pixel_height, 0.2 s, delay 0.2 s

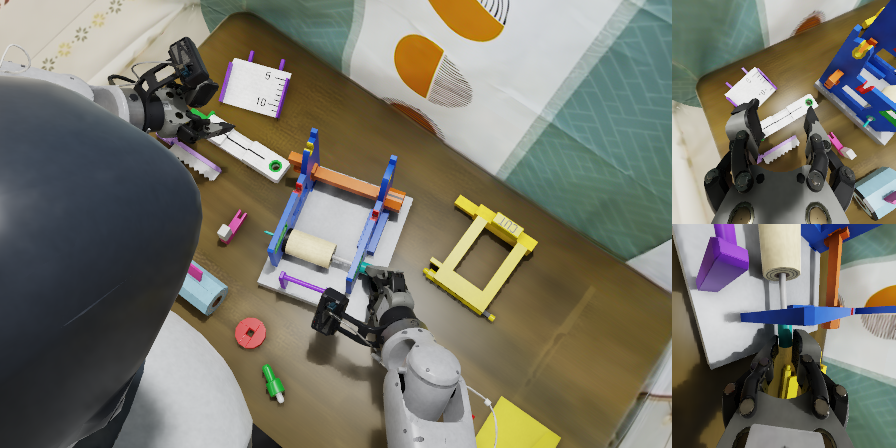R 68 1056 287, -22 57 79, 28 -74 61, 18. L -190 954 534, 73 58 36, 44 1 -90, 57. Camera 1105, 0 94 33, 100 0 0

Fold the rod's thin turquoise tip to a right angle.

R377274049500500500482 L226134138487503504444
